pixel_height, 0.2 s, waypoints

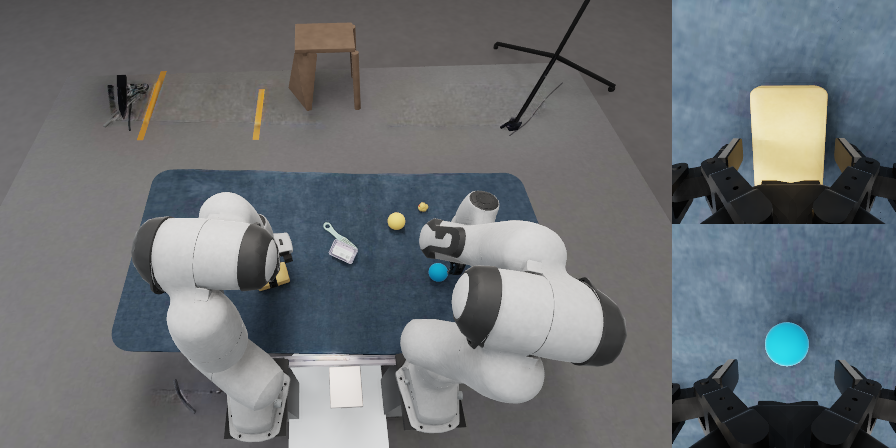R 356 1046 504, 0 100 1, 5 1 -100, 85. L -218 1138 495, 0 100 1, 32 1 -95, 83. Camera 1181, 0 86 52, 100 0 0

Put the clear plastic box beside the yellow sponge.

R448259136500500500499 L278267080500507500502
